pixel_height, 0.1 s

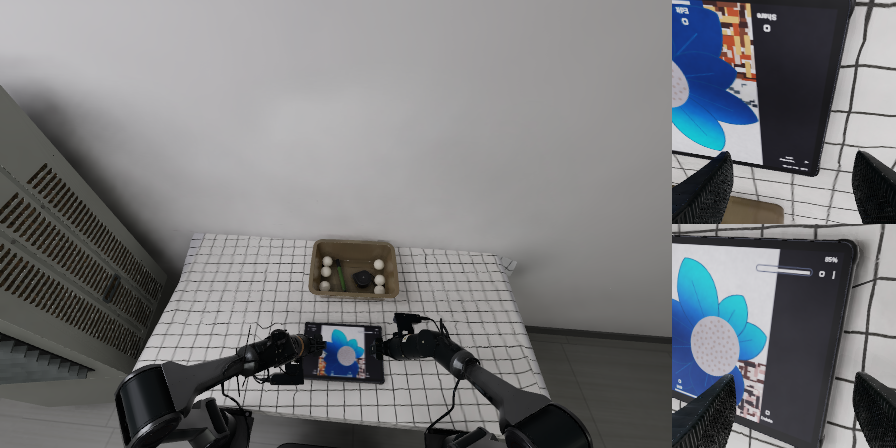R 150 861 252, -39 90 20, 92 37 11, 65. L -75 858 264, 17 93 33, -98 17 2, 65. Camera 936, 1 76 65, 100 -1 0

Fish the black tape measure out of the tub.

R383348080503501500499 L306345079499500502499
